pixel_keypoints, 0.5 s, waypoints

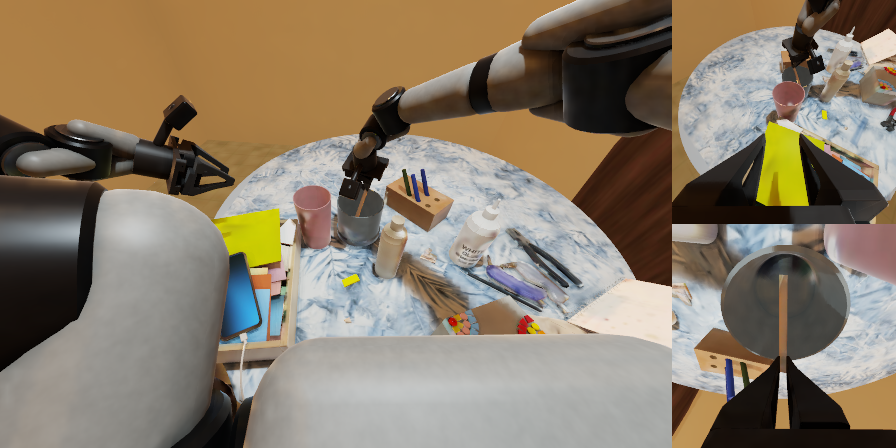R 85 -105 633, 15 50 85, -88 -32 34, 8. L -219 -96 445, 70 8 71, 53 60 -59, 42. Base. Camera 540, -2 -69 -72

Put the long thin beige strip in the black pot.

R526425564532468557526465552 L312402500394438504386418496 B500500500
